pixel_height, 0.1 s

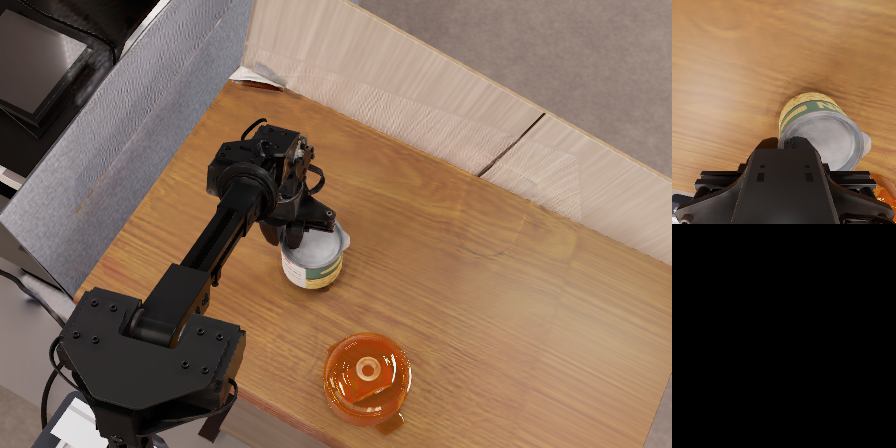R -52 797 368, -1 100 -3, 98 0 -20, 8. Camera 870, 0 90 43, 100 0 0

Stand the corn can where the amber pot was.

R274228077502497499492
